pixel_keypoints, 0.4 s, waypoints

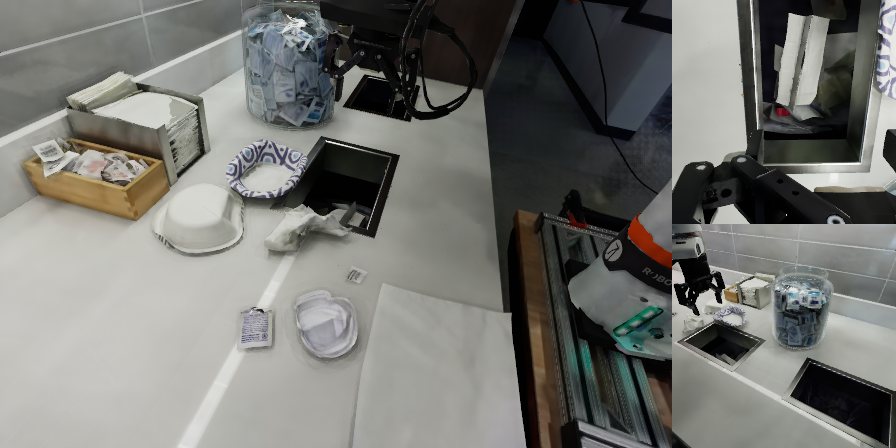R 47 -201 606, -11 72 68, -95 -28 14, 88. Camera 401, 11 -74 -66

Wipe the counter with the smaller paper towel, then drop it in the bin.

R555196469574327469508307470
